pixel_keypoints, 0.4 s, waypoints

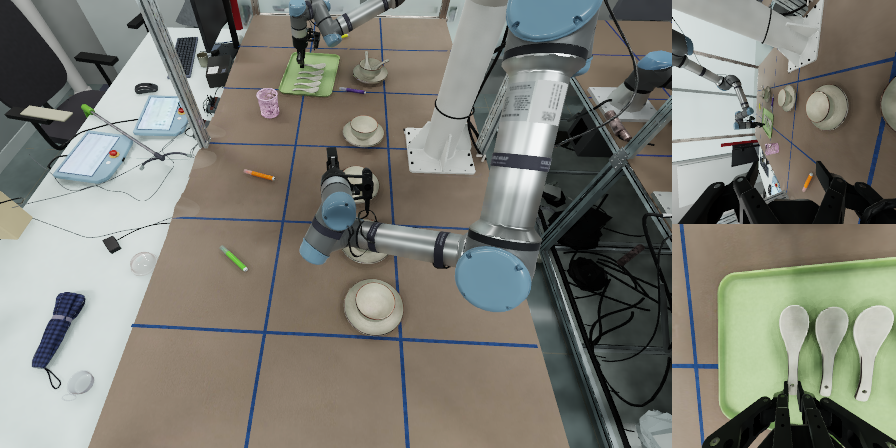R -177 -835 1792, -2 42 91, -12 90 -42, 16. L -12 -170 1027, -7 -48 88, 4 88 48, 87. Camera 1016, 0 -57 -82

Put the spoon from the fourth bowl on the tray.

R465229496467255498466265495 L498438500497442502495388498
